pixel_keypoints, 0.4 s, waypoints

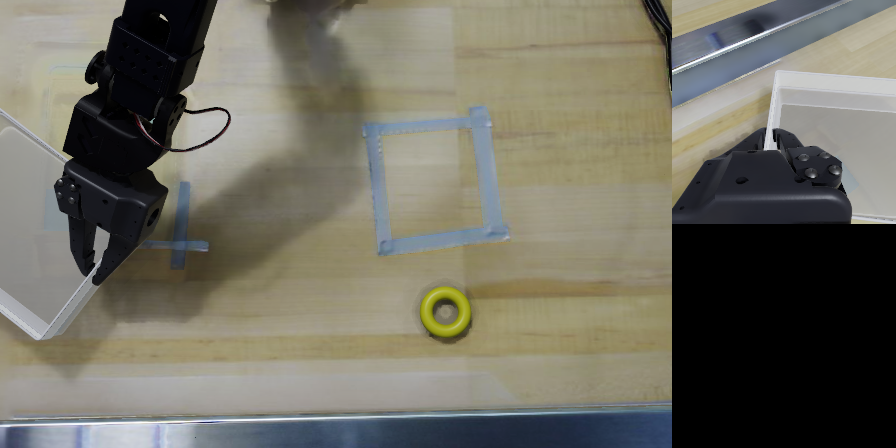R -188 28 663, -37 75 54, -86 -50 11, 3. Camera 702, -1 -18 -98

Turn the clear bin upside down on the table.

R288304470252528462229509458
